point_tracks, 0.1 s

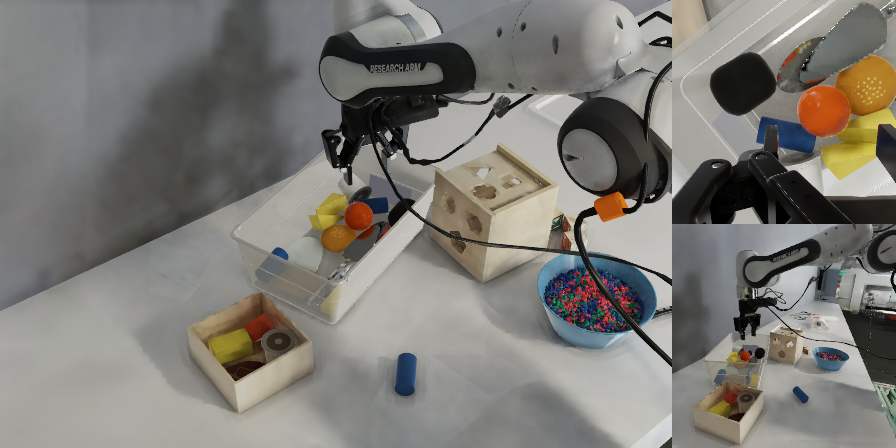R 51 -83 1430, 4 76 65, -92 27 -26, 63. Camera 993, 0 -76 -65
0: (366.0, 111.4, 1.351)
1: (390.4, 166.7, 1.441)
2: (343.6, 179.9, 1.419)

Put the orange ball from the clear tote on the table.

0: (360.2, 122.1, 1.375)
1: (381.4, 177.1, 1.465)
2: (335.4, 188.6, 1.441)
